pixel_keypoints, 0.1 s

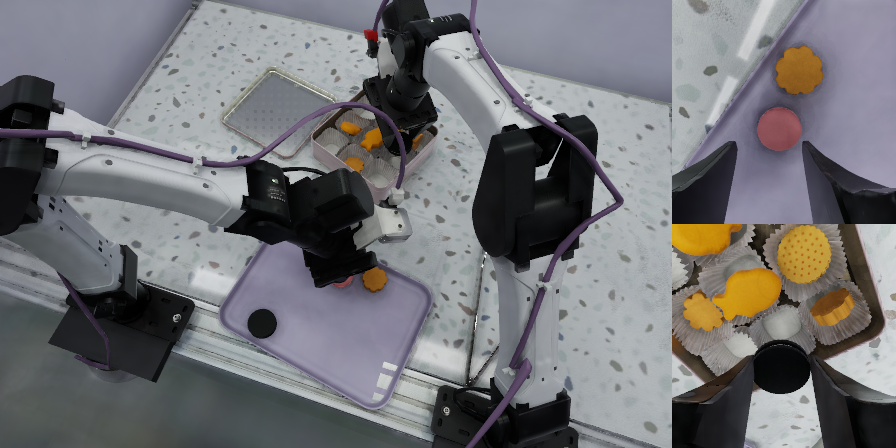R 109 -158 780, -9 13 99, 94 -30 13, 43. L 5 60 712, 50 29 82, 19 88 -43, 54. Camera 718, 0 -45 -89

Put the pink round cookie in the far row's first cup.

R584324495558368498568364492 L461531501510594495501526499
